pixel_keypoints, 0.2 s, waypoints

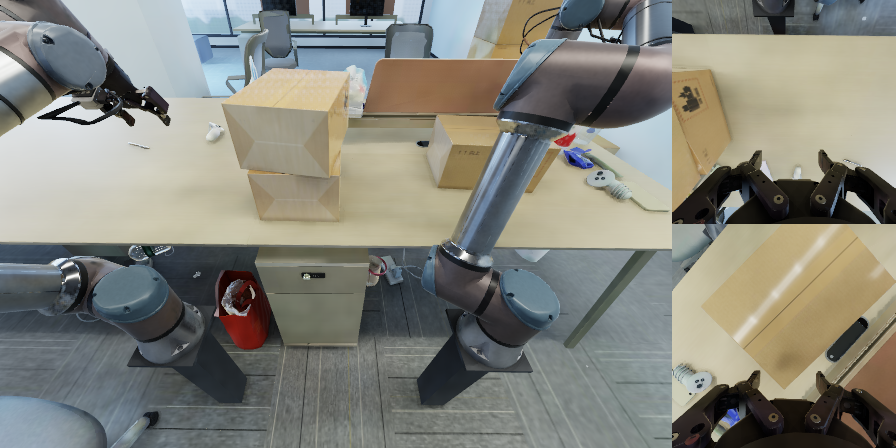R 648 -400 858, 1 69 72, -63 -56 54, 87. L -486 -265 660, 1 32 95, -100 1 0, 88. Camera 514, 0 -72 -69

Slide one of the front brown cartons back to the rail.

R714277535710342526678328530
